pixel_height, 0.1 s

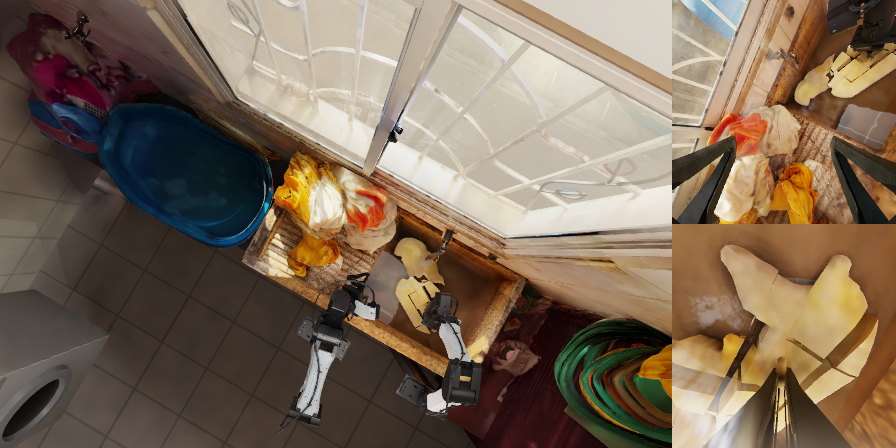R 393 1540 -265, -1 100 -1, -44 -2 -90, 9. L 102 1223 -128, 63 62 46, 2 59 -81, 98. Camera 1678, 0 100 7, 100 0 0

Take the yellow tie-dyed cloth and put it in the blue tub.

R434310190508493496491 L369289438507509499500
